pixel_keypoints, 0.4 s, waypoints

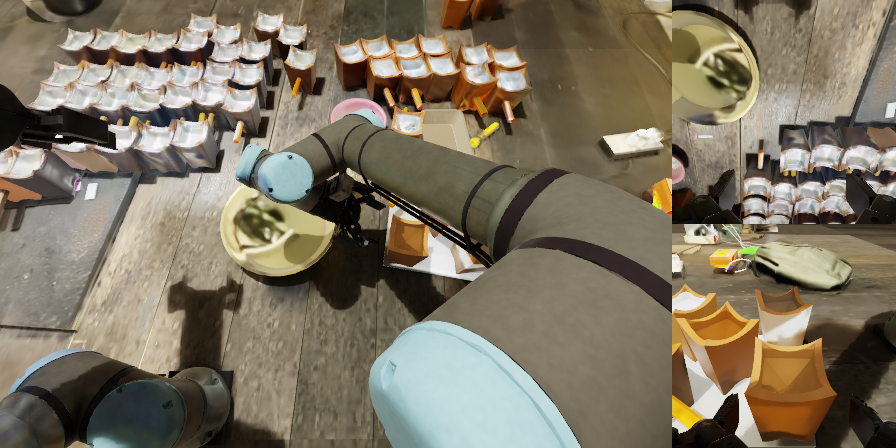R 98 5 680, 83 37 42, -18 89 -42, 88. L -367 -118 437, 0 -4 100, -100 2 0, 88. Camera 770, 0 -42 -91

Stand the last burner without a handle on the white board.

done
